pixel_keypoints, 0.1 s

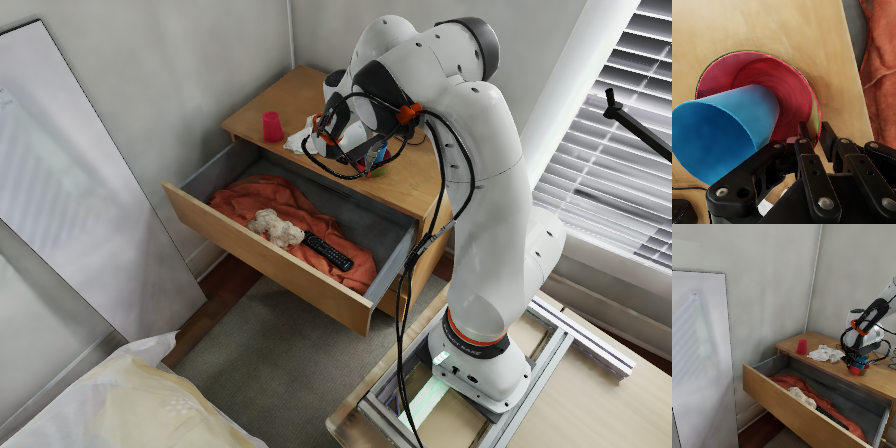R 61 -195 1233, 16 45 88, -79 59 -16, 18. Camera 888, 0 -62 -78

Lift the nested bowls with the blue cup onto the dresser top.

R518359485526398483514409477
